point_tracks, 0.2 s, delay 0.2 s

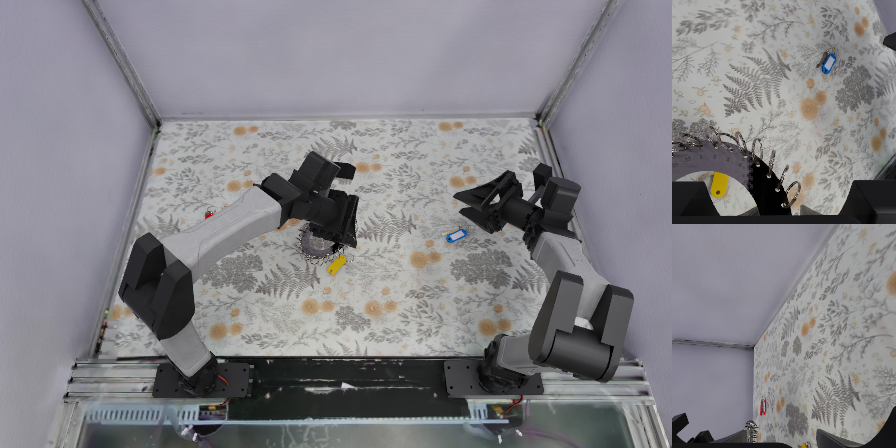R 276 -42 943, -61 -46 64, 42 50 76, 60. L 21 40 924, 58 23 78, 77 17 -62, 31. Camera 974, -2 -50 -87
0: (509.4, 230.7, 0.866)
1: (458.1, 194.9, 0.913)
2: (465.3, 214.5, 0.974)
10: (311.1, 230.8, 0.830)
11: (355.5, 245.2, 0.908)
12: (336.8, 240.4, 0.939)

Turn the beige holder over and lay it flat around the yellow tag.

0: (512.1, 227.4, 0.858)
1: (461.2, 190.4, 0.904)
2: (468.6, 209.3, 0.965)
10: (312.8, 257.8, 0.848)
11: (336.8, 266.8, 0.955)
12: (329.8, 262.1, 0.963)
